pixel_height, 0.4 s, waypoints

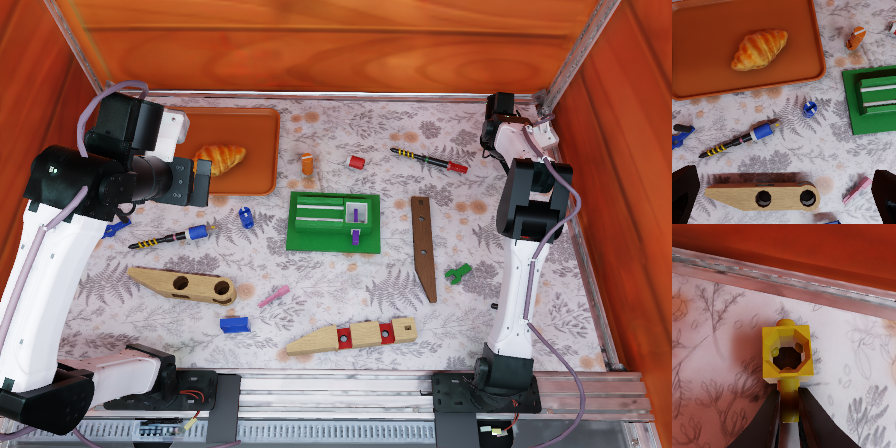R 491 935 684, 68 71 19, 26 1 -97, 11. L -233 625 421, 9 81 58, 99 1 -16, 90. Camera 957, 2 88 48, 100 -3 0

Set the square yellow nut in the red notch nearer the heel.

R527152066496494498489 L177176332500500500500
